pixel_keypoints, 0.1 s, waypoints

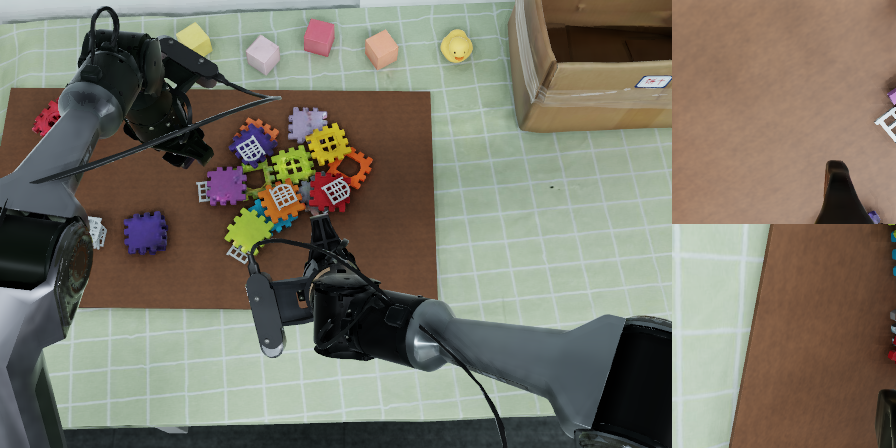R -8 54 885, -7 -12 99, -22 -97 -13, 0. L -205 -95 970, 3 31 95, 82 54 -20, 37. Camera 971, 0 -34 -94

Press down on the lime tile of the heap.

R447595519453570517446542515 L361302500396388499367351501
